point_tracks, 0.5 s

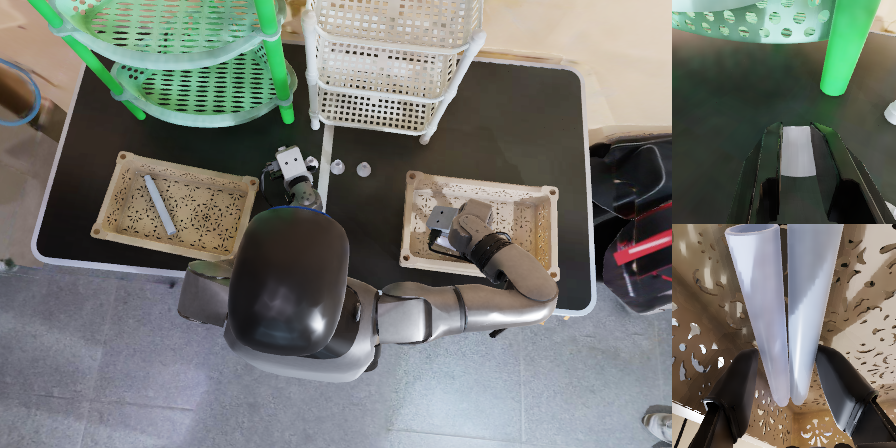R 283 48 881, 19 36 91, 46 -85 24, 39. L -122 -168 956, -40 -77 50, 91 -40 13, 18. Camera 920, 2 -24 -97
0: (476.5, 226.4, 0.772)
1: (464.4, 259.1, 0.874)
2: (475.2, 234.7, 0.888)
10: (301.8, 188.9, 0.897)
11: (290.6, 147.7, 0.959)
12: (275.0, 153.9, 0.954)

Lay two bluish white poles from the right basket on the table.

0: (480.1, 225.9, 0.770)
1: (472.3, 250.0, 0.877)
2: (476.1, 241.8, 0.882)
10: (302.0, 189.9, 0.895)
11: (295.2, 146.9, 0.958)
12: (271.0, 156.7, 0.951)
